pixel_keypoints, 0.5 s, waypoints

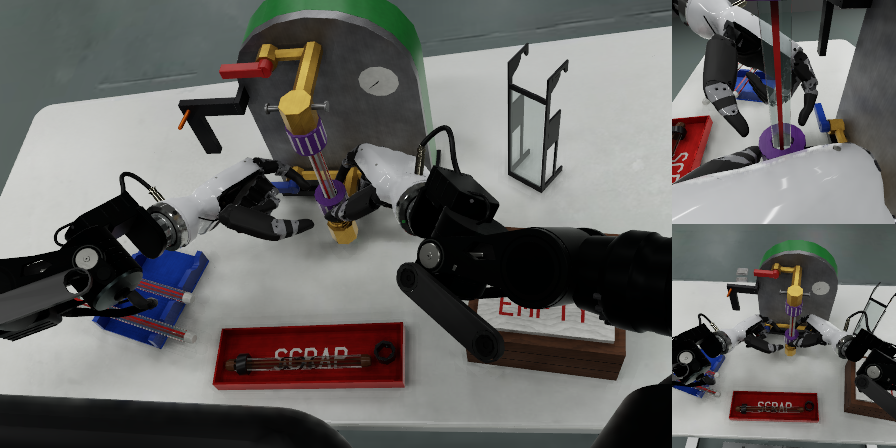R -4 -29 777, -79 19 58, 19 -83 53, 36, tips -42 122 189, -44 176 205, -49 122 152, -69 128 142, -89 134 133. L -37 -25 777, 99 4 15, -6 -78 62, 51, tips 37 87 198, 40 170 210, 44 111 154, 66 116 149, 87 119 142. Camera 714, -22 -54 -81

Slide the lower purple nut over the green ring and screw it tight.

R581429502496494510503455503i500500500m500500500 L375434459469431499474505493t500500500i500500500
